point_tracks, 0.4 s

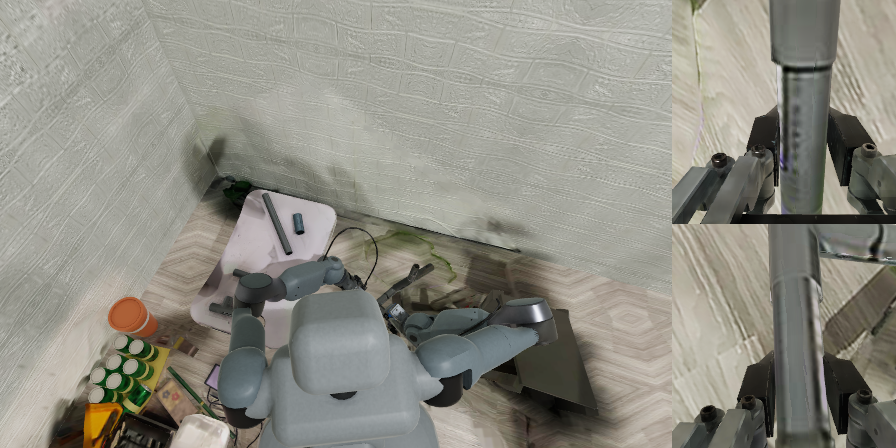R 222 387 1550, -16 16 97, 71 -67 23, 28. L 105 291 1651, 42 41 81, -65 76 -5, 27. Camera 1359, -2 -50 -86
0: (401.4, 323.6, 1.433)
1: (387.5, 325.3, 1.545)
2: (395.7, 316.6, 1.556)
10: (349.7, 284.3, 1.554)
11: (357.2, 296.6, 1.650)
12: (364.2, 288.2, 1.652)

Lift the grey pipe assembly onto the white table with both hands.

0: (403.4, 321.9, 1.402)
1: (391.7, 321.3, 1.516)
2: (395.2, 317.5, 1.521)
10: (350.3, 282.3, 1.521)
11: (360.2, 292.4, 1.617)
12: (363.2, 288.7, 1.618)
